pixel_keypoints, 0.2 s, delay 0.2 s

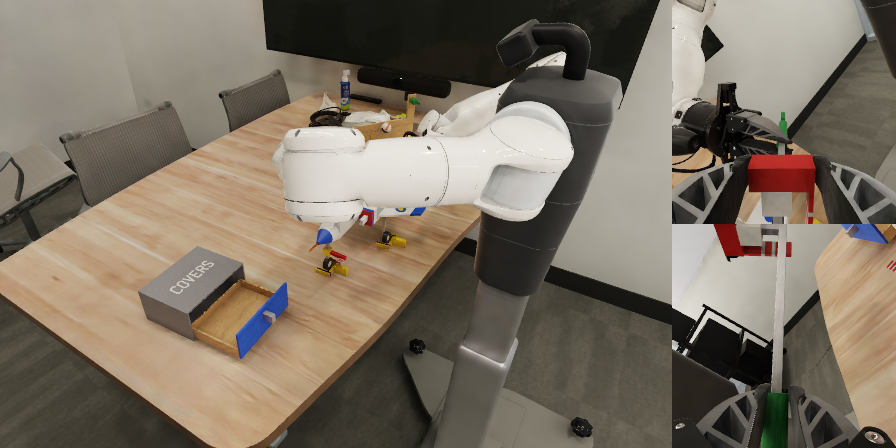R 234 -77 1105, -26 75 -60, -47 44 76, 14. L 138 -102 1004, 82 9 57, 18 90 -41, 38. Camera 744, 0 -83 -56

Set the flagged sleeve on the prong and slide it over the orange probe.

R598407500594451505590457496 L516425508559443515557432500
